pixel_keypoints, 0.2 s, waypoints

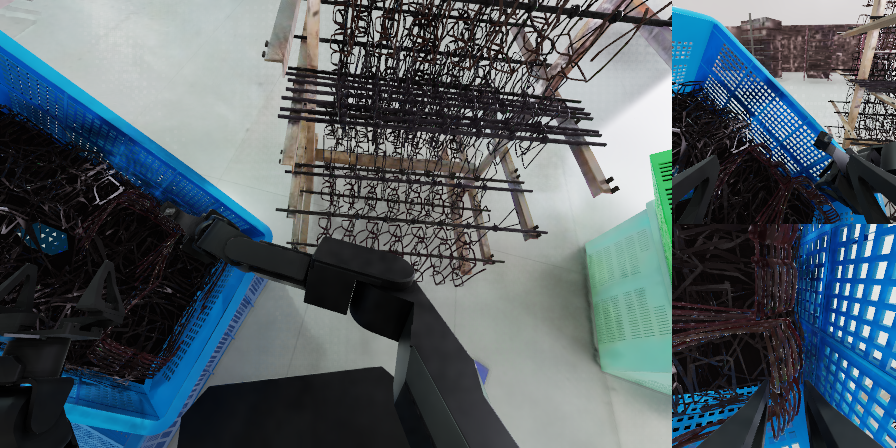R -321 21 652, -60 -6 80, 49 -81 31, 27. L -381 67 390, -7 -89 45, 99 -3 10, 99. Camera 1137, 8 -47 -88

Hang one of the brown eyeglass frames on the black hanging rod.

R376523494355530492369501496 L198711500
